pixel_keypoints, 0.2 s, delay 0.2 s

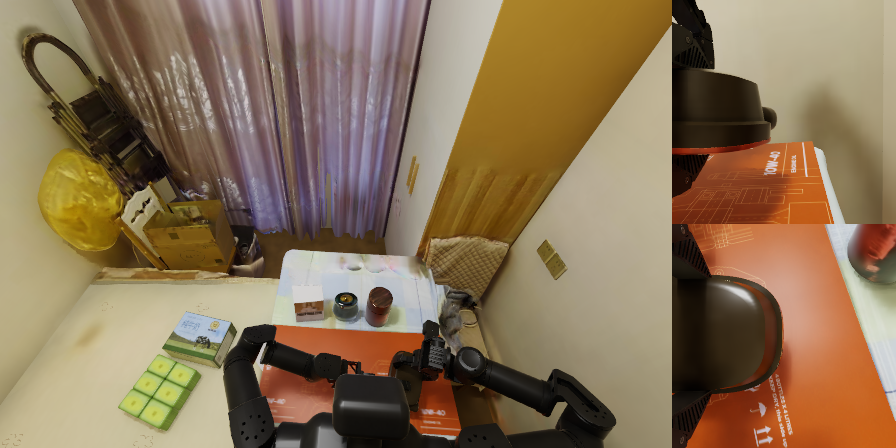R 273 554 1032, -18 62 76, 93 35 -7, 99. L 253 598 1004, 99 15 8, -16 64 76, 58. Camera 1237, 0 -70 -72

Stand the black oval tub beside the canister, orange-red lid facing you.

R585708501556710501588730500 L537739499567745484571743515
